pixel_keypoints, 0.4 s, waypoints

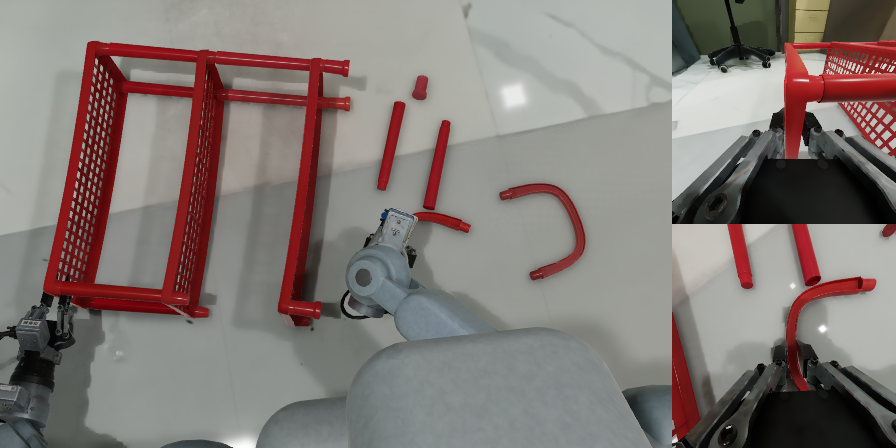R 109 35 1450, 16 -14 98, 93 37 -10, 15. L -467 94 1316, 9 -88 47, 100 8 -3, 18. Camera 1432, 0 -25 -97

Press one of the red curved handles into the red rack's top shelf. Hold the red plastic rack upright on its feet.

R550535460551515463561521464 L209682500234583500223582500
